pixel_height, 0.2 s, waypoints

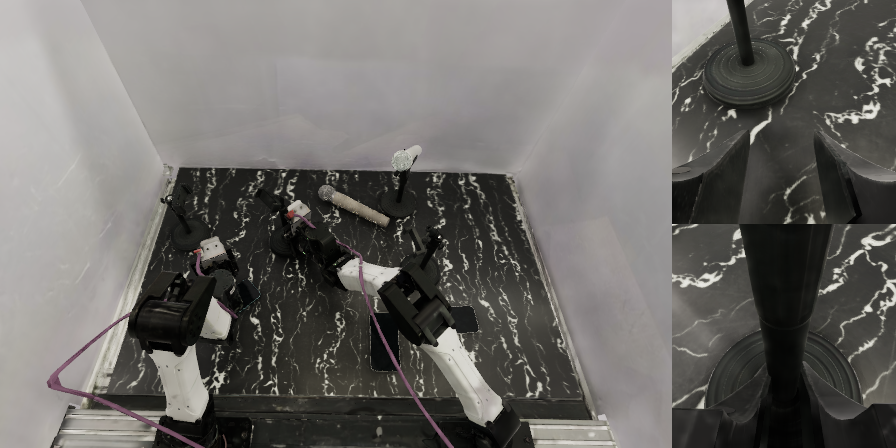R -123 900 586, -67 24 70, 73 2 69, 18. L -313 872 499, -45 6 89, 89 2 45, 45. Camera 943, 2 82 57, 100 -2 0

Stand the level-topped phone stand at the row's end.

R288228048507504507482 L212255070499500500501
